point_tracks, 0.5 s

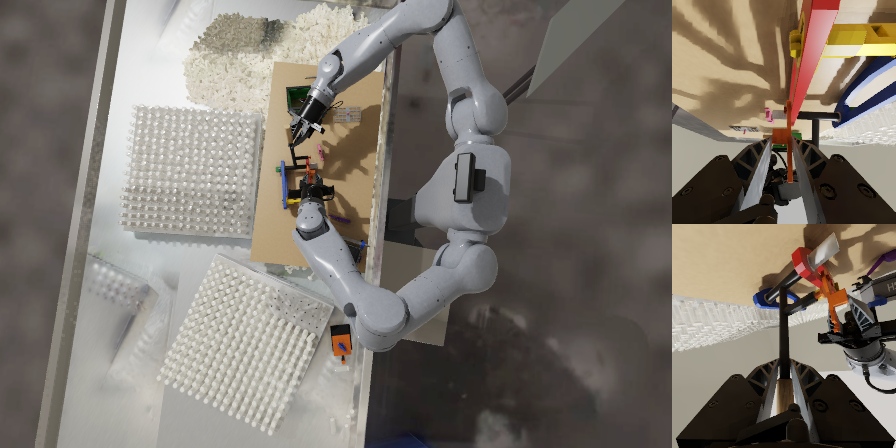R -140 -252 976, -54 83 15, 77 55 -33, 12. L -80 -168 1018, -3 -73 68, -100 8 3, 22. Camera 1167, 0 -7 -100
0: (311.6, 110.8, 0.958)
1: (288.2, 142.0, 0.981)
2: (295.4, 146.7, 0.970)
10: (311.0, 197.7, 0.936)
11: (305.5, 173.6, 1.018)
12: (318.1, 172.6, 1.017)

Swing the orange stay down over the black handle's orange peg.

0: (311.6, 110.8, 0.958)
1: (289.5, 142.9, 0.979)
2: (294.0, 145.8, 0.972)
10: (309.3, 179.5, 0.915)
11: (308.8, 168.4, 1.023)
12: (314.8, 167.9, 1.022)
